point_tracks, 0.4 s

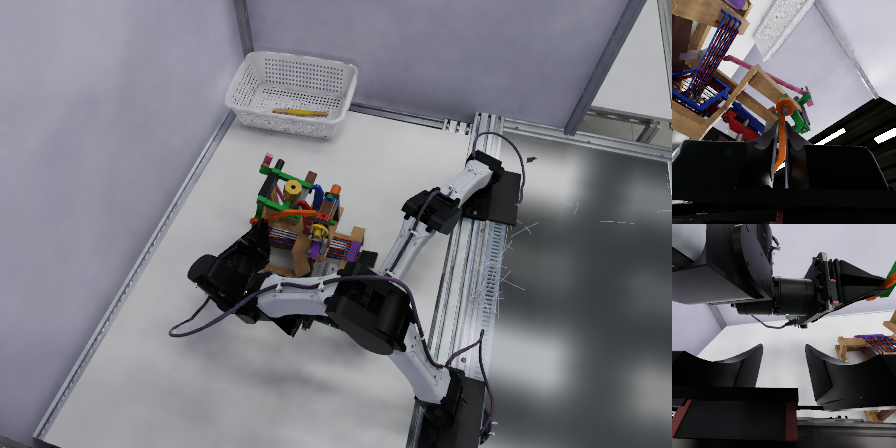R -128 153 1019, -93 -36 -3, 25 -72 65, 60. L -162 6 1068, 5 -67 74, -66 -57 -48, 8. Camera 1074, -1 -57 -82
0: (328.3, 320.0, 1.023)
1: (266.4, 315.7, 0.993)
2: (279.6, 283.7, 1.045)
10: (250.4, 268.2, 0.980)
11: (255.2, 222.8, 1.062)
12: (265.0, 230.4, 1.075)

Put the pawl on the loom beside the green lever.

0: (328.3, 320.0, 1.022)
1: (266.5, 315.6, 0.993)
2: (279.6, 283.8, 1.045)
10: (252.9, 272.2, 0.986)
11: (257.4, 226.1, 1.066)
12: (263.2, 231.7, 1.077)
